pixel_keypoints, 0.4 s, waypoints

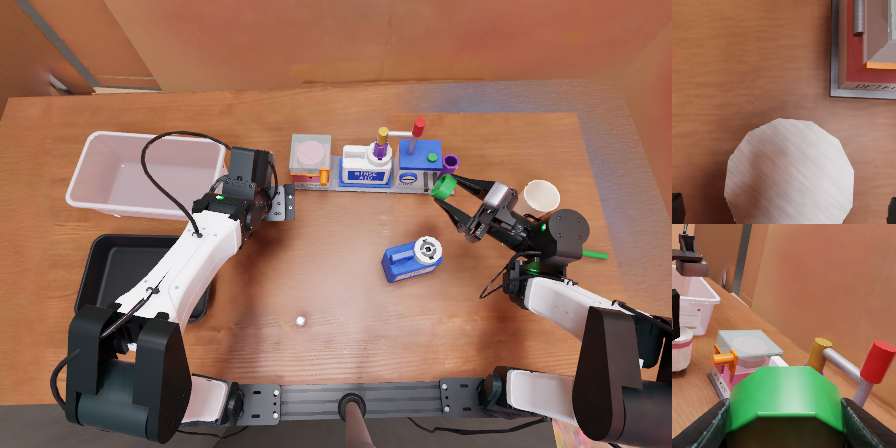R 199 -59 652, -81 -56 20, 57 -82 3, 45. L -144 -53 770, 2 -17 99, 100 0 -2, 85. Camera 801, -1 -35 -94

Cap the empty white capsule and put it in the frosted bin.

R672507500608457501615444499 L422476554461471544412465549
